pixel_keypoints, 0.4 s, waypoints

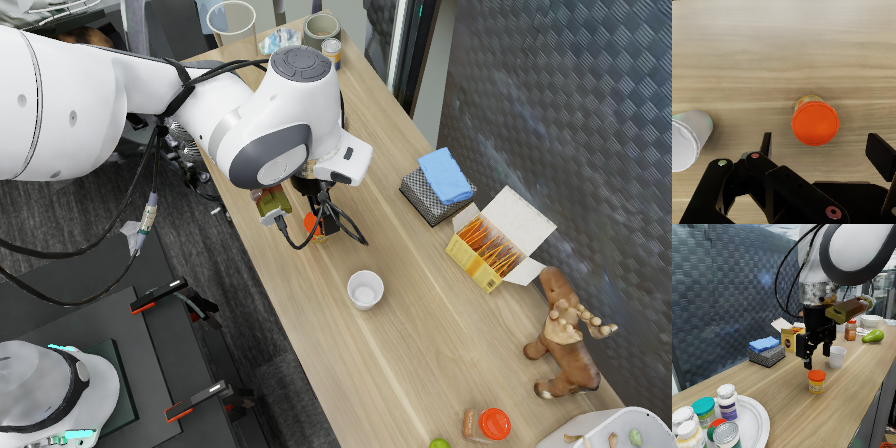R -35 -21 812, 1 47 88, -40 -80 44, 85. Camera 813, 0 -44 -90

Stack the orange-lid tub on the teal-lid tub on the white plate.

R478451558492531558470468548
